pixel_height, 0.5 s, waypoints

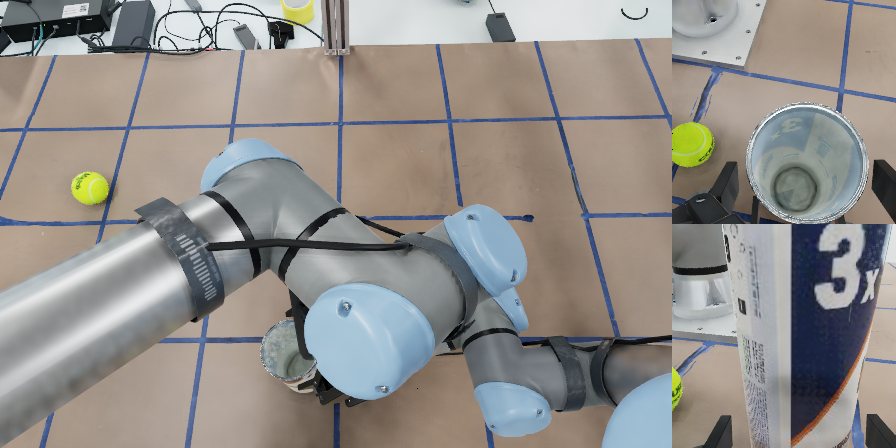R -66 704 98, -92 34 -20, -21 1 98, 87. L -73 574 98, -61 78 -13, -21 0 98, 88. Camera 774, -4 90 44, 100 4 0

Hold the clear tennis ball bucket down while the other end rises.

R329358085500500500501 L310343229500500500500
